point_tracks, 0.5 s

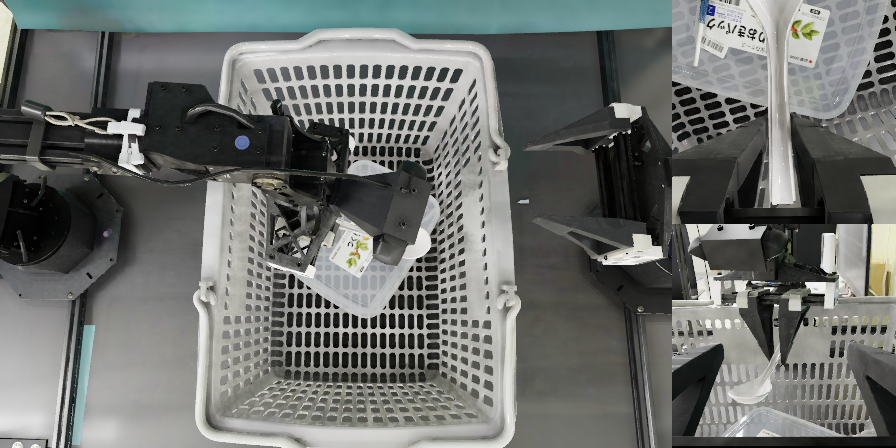R 203 -41 483, -99 -5 -10, 2 -97 25, 65. L -9 -4 595, 19 24 95, -30 94 -18, 10. Camera 795, -3 -24 -97
0: (663.1, 187.6, 0.495)
1: (551.6, 223.9, 0.472)
2: (543.7, 139.7, 0.493)
10: (302.1, 188.7, 0.481)
11: (324.2, 232.3, 0.593)
12: (331.9, 208.3, 0.598)

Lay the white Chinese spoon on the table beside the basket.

0: (653.0, 173.6, 0.463)
1: (522.4, 215.9, 0.460)
2: (518.0, 129.1, 0.480)
10: (221.3, 179.5, 0.405)
11: (278.1, 225.0, 0.515)
12: (282.3, 206.3, 0.518)
